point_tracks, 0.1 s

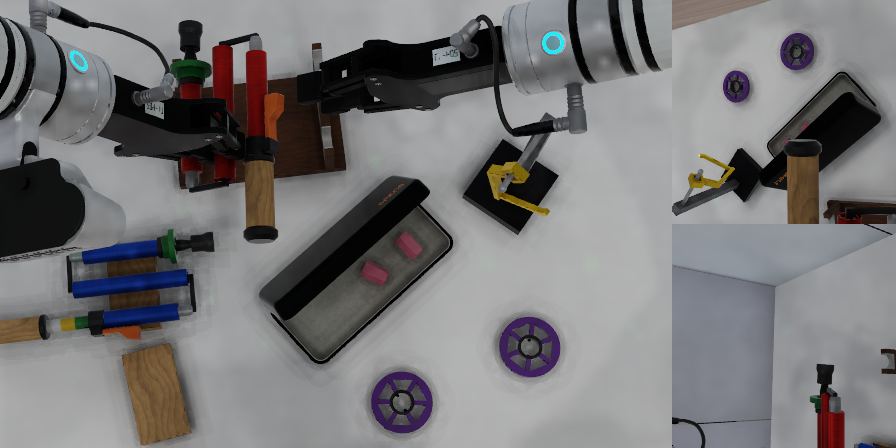R -6 -89 728, -87 13 48, 50 15 86, 25. L -82 -55 756, 49 15 86, -87 13 48, 15. Camera 924, 0 -26 -97
0: (492.4, 57.9, 0.670)
1: (310.2, 84.7, 0.709)
2: (343.1, 101.2, 0.747)
10: (104.2, 105.6, 0.653)
11: (199.8, 150.3, 0.764)
12: (239.8, 142.3, 0.748)

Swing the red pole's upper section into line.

0: (461.7, 62.6, 0.678)
1: (283.1, 89.2, 0.717)
2: (316.6, 105.2, 0.755)
10: (104.5, 105.2, 0.653)
11: (208.3, 148.3, 0.761)
12: (231.4, 143.7, 0.751)
